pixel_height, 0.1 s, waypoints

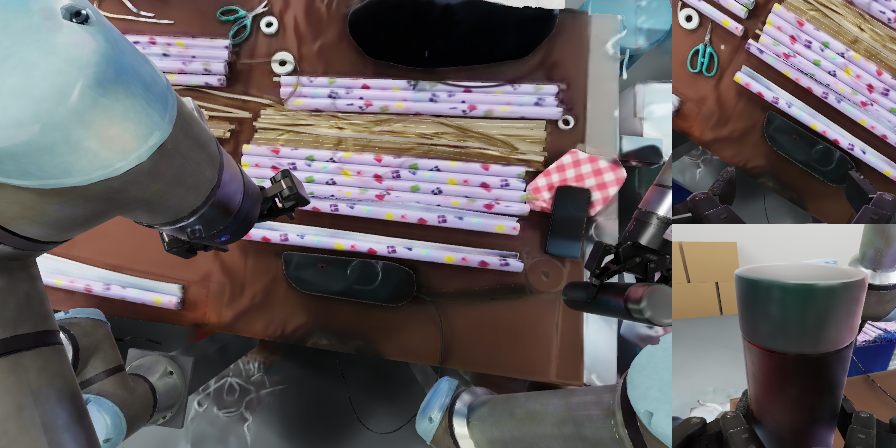R 476 664 -48, -34 40 -85, -93 0 37, 65. L -121 416 59, 0 100 -3, 91 1 42, 88. Camera 838, -5 99 15, 100 5 0

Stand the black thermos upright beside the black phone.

R590299119500500500461 L257228421500499500500
